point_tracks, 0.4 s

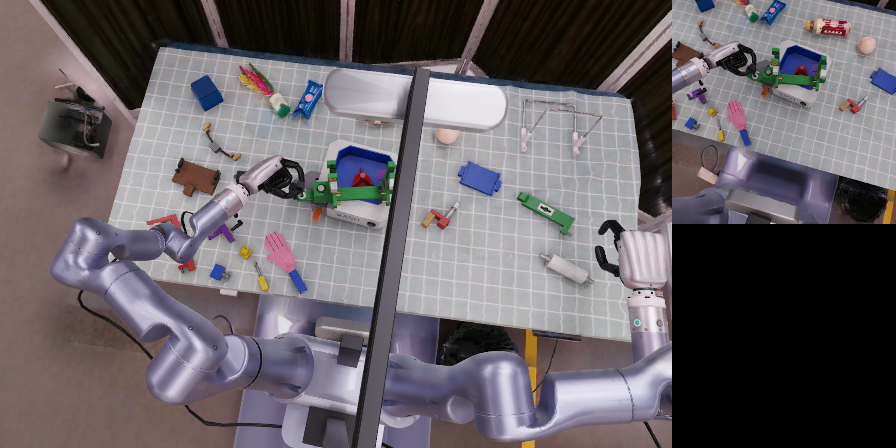R 527 34 936, -50 -26 83, 3 -96 -28, 24, tips -27 95 109, -47 115 136, -41 79 80, -55 82 68, -71 77 58. L -80 -86 1094, 93 32 20, 26 -93 27, 15, tips 8 102 115, 30 113 145, 33 77 94, 46 80 80, 63 78 73. Camera 1177, 0 -28 -96
0: (665.0, 259.9, 0.836)
1: (598.0, 251.1, 0.942)
2: (602.0, 230.4, 0.930)
3: (-0.027, 0.095, 0.109)
4: (-0.047, 0.115, 0.136)
5: (-0.041, 0.079, 0.080)
6: (-0.055, 0.082, 0.068)
7: (-0.071, 0.077, 0.058)
10: (252.6, 169.4, 1.070)
11: (304.1, 180.3, 1.099)
12: (299.8, 194.0, 1.089)
13: (0.008, 0.102, 0.115)
14: (0.030, 0.113, 0.145)
15: (0.033, 0.077, 0.094)
16: (0.046, 0.080, 0.080)
17: (0.063, 0.078, 0.073)

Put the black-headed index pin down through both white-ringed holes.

0: (665.0, 260.0, 0.836)
1: (597.9, 251.5, 0.942)
2: (602.2, 229.9, 0.929)
3: (-0.027, 0.095, 0.108)
4: (-0.047, 0.114, 0.136)
10: (253.5, 171.7, 1.081)
11: (303.6, 185.2, 1.107)
12: (301.2, 192.9, 1.102)
13: (0.008, 0.102, 0.116)
